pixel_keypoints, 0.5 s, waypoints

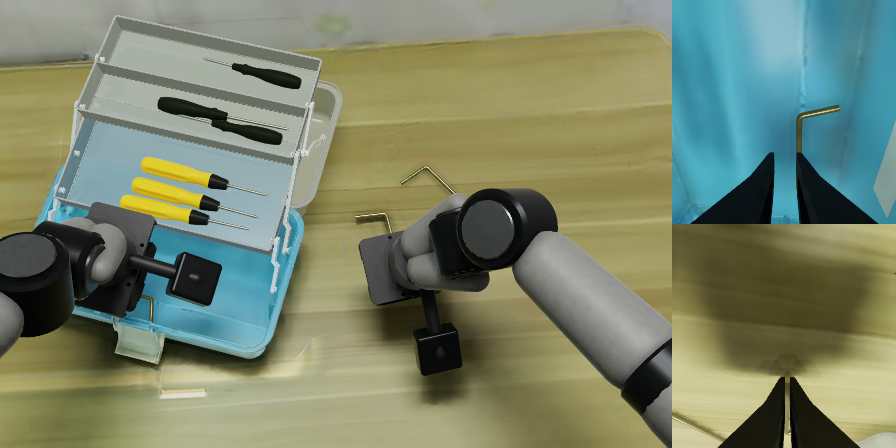R 73 50 908, -7 15 99, -97 21 -10, 3. L -218 58 885, 1 29 96, -25 93 -28, 14. Camera 879, 0 -38 -92

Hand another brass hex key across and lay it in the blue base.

R614514449571554448554552445 L213498398272581409284525409
